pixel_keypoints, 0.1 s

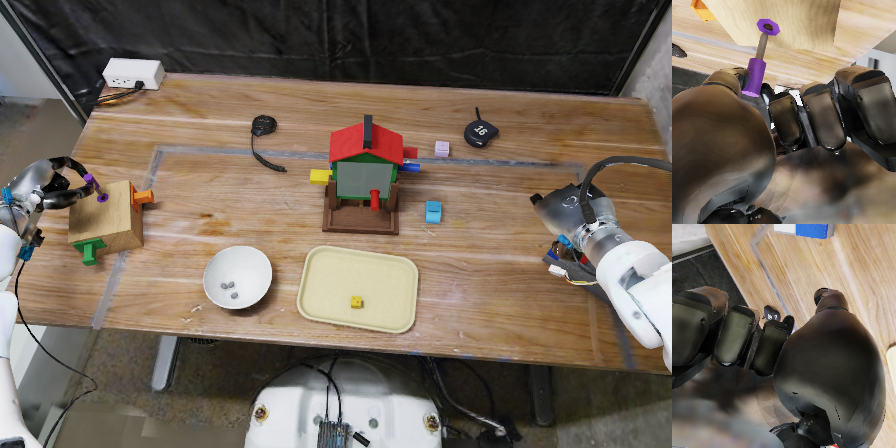R 360 11 765, 23 25 94, 11 95 -28, 36, tips 3 -135 244, 3 -180 245, 13 -139 144, 30 -147 140, 45 -146 122. L -498 -87 939, 47 -5 88, -70 -63 34, 13, tips -36 148 234, -38 171 236, -17 145 149, 0 151 138, 18 158 128. Camera 900, 0 -52 -86

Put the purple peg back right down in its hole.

R735480500713484501721536499t500499500i500500500l500500500 L195436506254435504259444508t500500500i500500500l500500500
